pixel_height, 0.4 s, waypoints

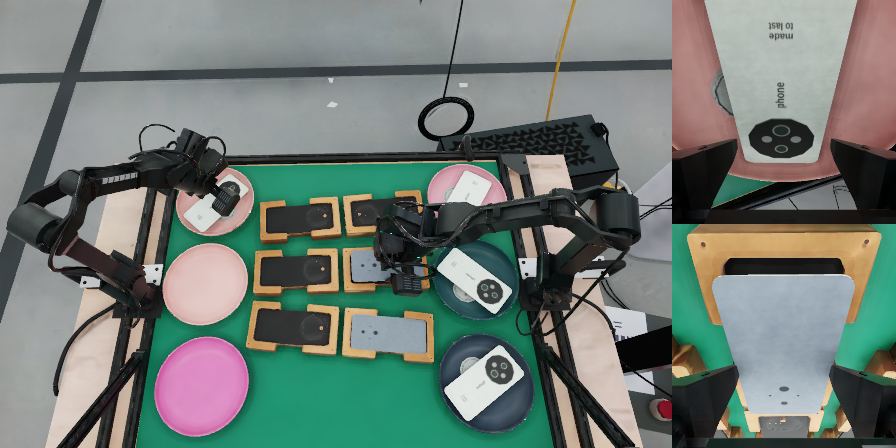R 103 937 337, -41 91 -1, 2 0 -100, 73. L -309 949 541, 28 91 31, -76 1 65, 79. Camera 989, -2 91 42, 100 2 0

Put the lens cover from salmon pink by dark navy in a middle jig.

R388265045500500501459 L222192032500500500501
